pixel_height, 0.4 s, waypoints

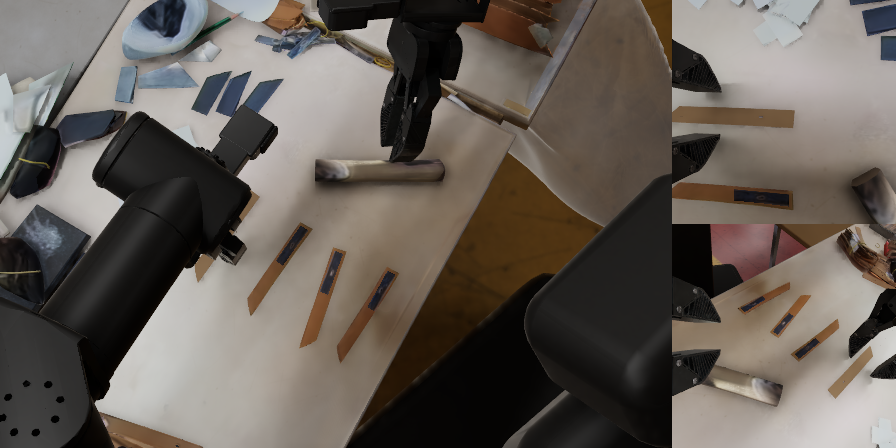R 69 1099 327, -18 78 -60, -30 54 79, 26. L -149 1182 228, 0 100 2, 84 1 -55, 40. Camera 1205, 0 98 21, 100 0 0

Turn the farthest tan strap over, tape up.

R395142107500500500501 L216244008500500500501
